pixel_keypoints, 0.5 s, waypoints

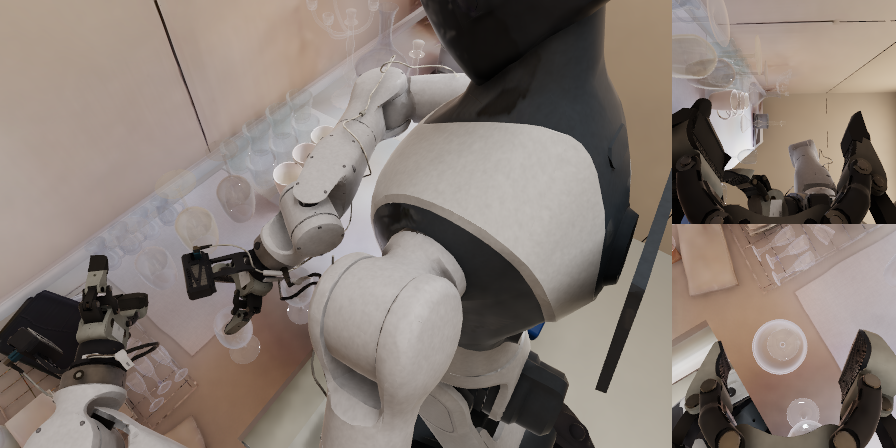R -199 144 675, -66 64 40, -36 -74 57, 98. L -345 82 603, -17 -78 60, 0 -61 -79, 98. Camera 815, 0 -61 -79

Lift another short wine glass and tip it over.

R432593561401691561388610552 L265690499261547495297605502
